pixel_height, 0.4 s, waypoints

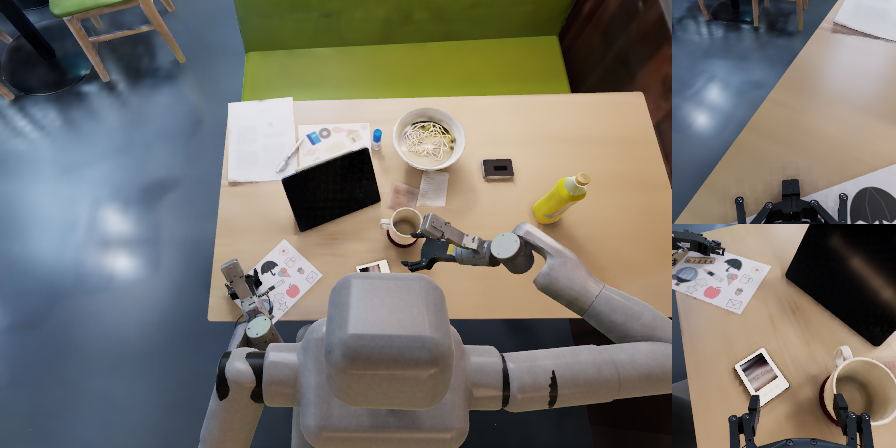R 171 1043 330, -70 67 25, 34 0 94, 70. L -280 1176 299, -40 57 71, 87 0 49, 0. Camera 1188, -2 93 36, 100 2 0

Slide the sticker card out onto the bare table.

R412250145500500500501 L250291005504504502500
